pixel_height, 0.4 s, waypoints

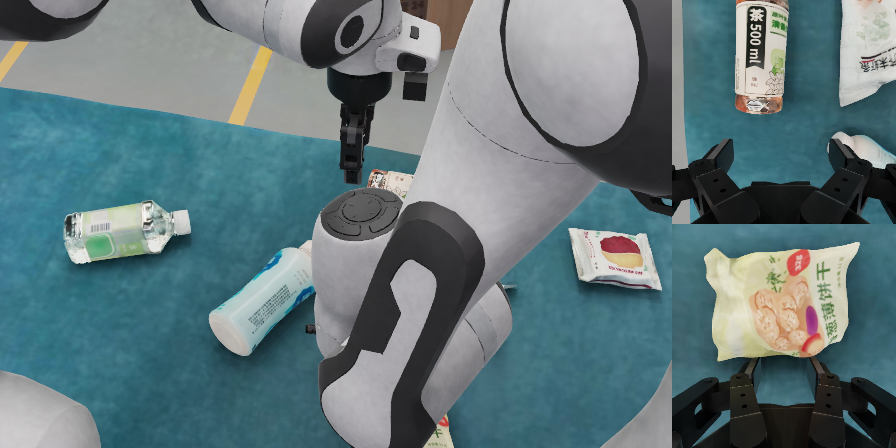R 28 804 411, 2 100 -5, 0 -5 -100, 42. L 27 690 717, 0 100 0, -14 0 -99, 85. Camera 829, 0 76 65, 100 0 0

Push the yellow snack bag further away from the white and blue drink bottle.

R435416028492500498501 L430147137500508501500
